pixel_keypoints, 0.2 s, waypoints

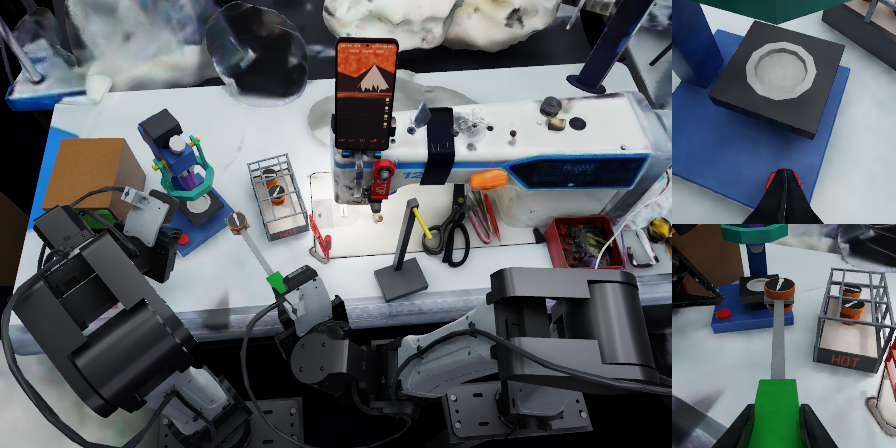R -75 99 763, -54 -56 62, 83 -49 28, 21. L -267 18 863, 34 -30 89, 90 39 -22, 0. Camera 826, 0 -47 -88

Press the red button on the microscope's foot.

R477656520422588516432576509
